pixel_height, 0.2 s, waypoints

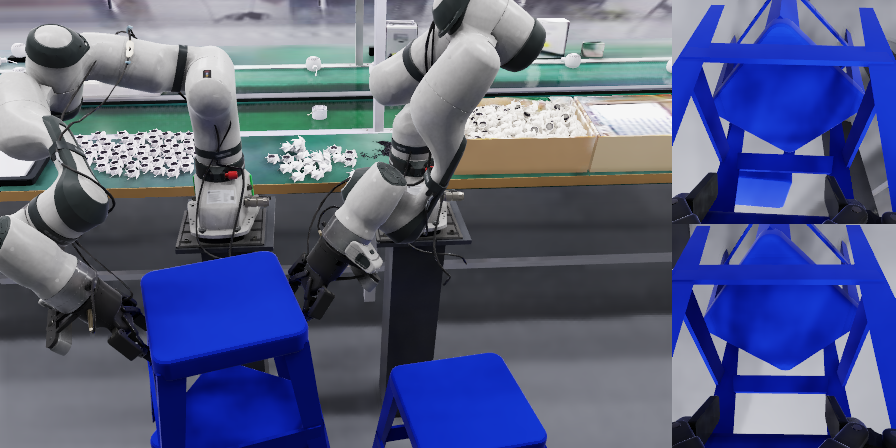R -93 863 1011, -56 81 -20, 32 -1 -95, 89. L -347 861 923, 55 82 17, -32 2 95, 89. Camera 891, 0 54 84, 100 0 0

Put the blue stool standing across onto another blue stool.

R281309056499518504501 L167321055503517493500
